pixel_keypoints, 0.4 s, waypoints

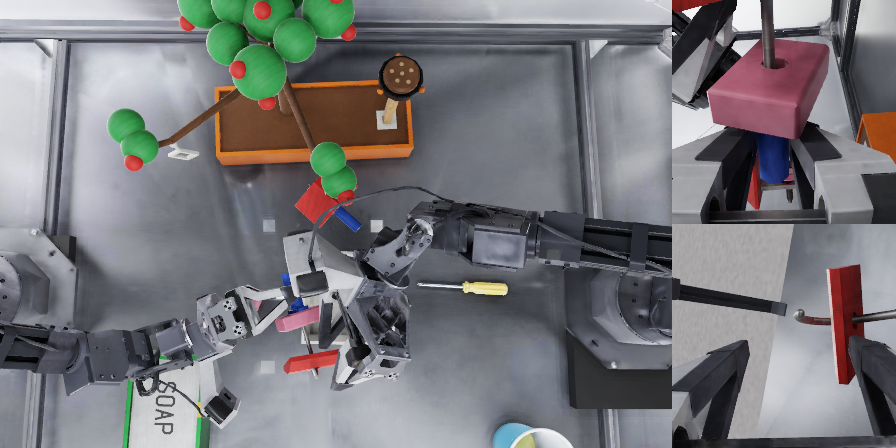R -6 160 652, -44 76 48, -24 -61 76, 56. L -50 85 702, 92 -37 8, -5 8 100, 13. Camera 883, 2 -14 -99

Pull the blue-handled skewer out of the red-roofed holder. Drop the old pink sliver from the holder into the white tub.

R590581459514703479505607468 L374663507463607500462605519
